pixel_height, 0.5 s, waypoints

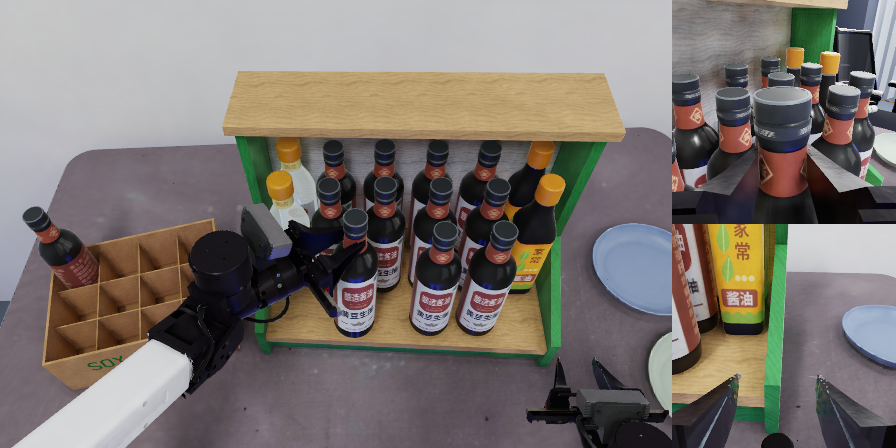R 306 736 289, 3 26 96, 100 0 -3, 46. L -8 567 399, 84 8 53, 53 -5 -84, 27. Camera 871, -4 80 60, 100 5 0

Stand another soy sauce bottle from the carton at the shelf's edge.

R577366135500499500499 L381244288508528495483
